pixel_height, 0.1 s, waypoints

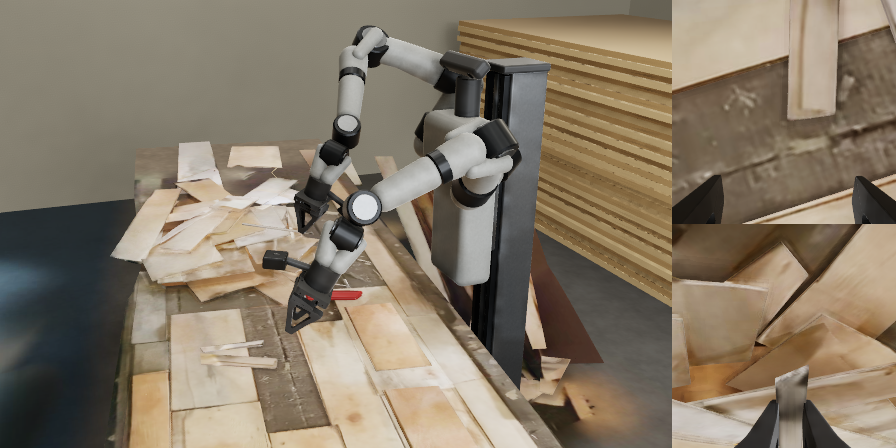R -77 643 1735, -33 94 11, -36 -2 -93, 10. L -79 674 1320, -50 87 5, 10 0 100, 53. Camera 781, 0 34 94, 100 0 0

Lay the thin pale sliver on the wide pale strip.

R292239126501473500490 L294321107500500500501
